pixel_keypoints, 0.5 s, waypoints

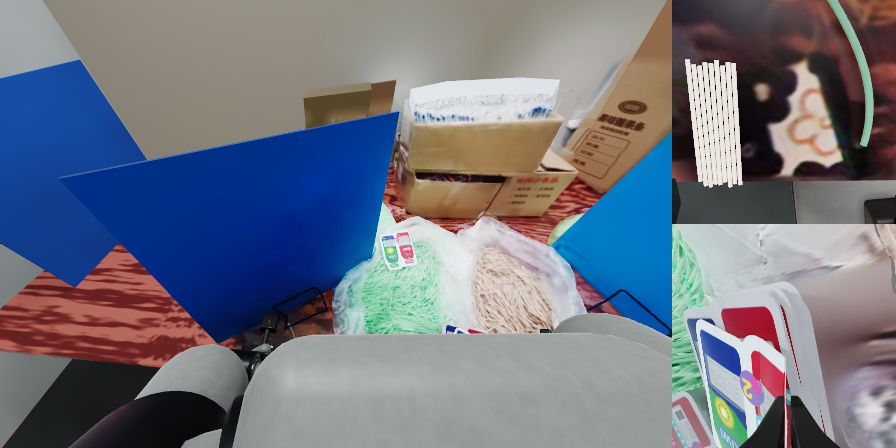R 452 359 631, -44 -5 90, 72 57 39, 2. L -174 374 623, 3 46 89, 100 6 -6, 89. Base. Camera 792, 0 -70 -72

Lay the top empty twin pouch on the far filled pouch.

R728732446667685458669689453 L423708500457705500418699500 B500500500
